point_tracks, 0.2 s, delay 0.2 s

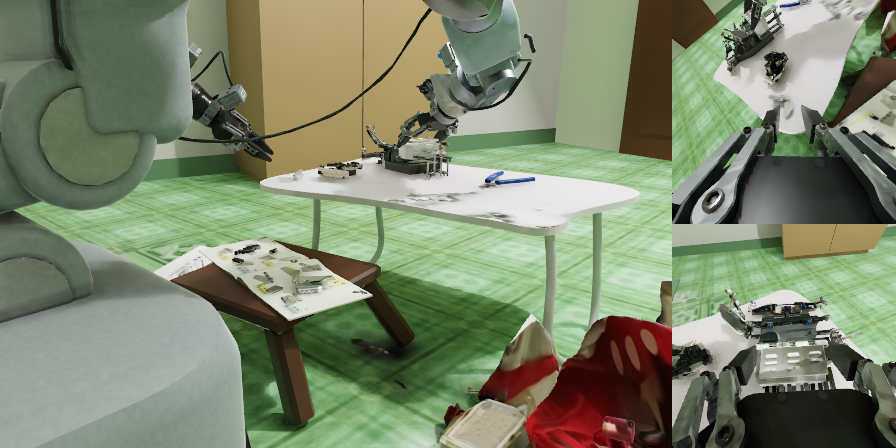R 175 -173 1235, -32 40 86, 91 -13 40, 86. L -137 -140 1119, 78 53 35, -2 56 -82, 29. Camera 232, -1 -96 -28
0: (441.5, 115.0, 1.132)
1: (394.5, 147.5, 1.214)
2: (435.3, 143.9, 1.257)
10: (216.7, 118.6, 1.077)
11: (266.2, 160.0, 1.099)
12: (269.0, 148.7, 1.139)

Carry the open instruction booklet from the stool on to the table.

0: (442.4, 114.6, 1.127)
1: (391.7, 147.1, 1.206)
2: (438.5, 143.5, 1.255)
10: (186.5, 128.9, 1.078)
11: (235.3, 171.8, 1.086)
12: (248.6, 147.8, 1.116)
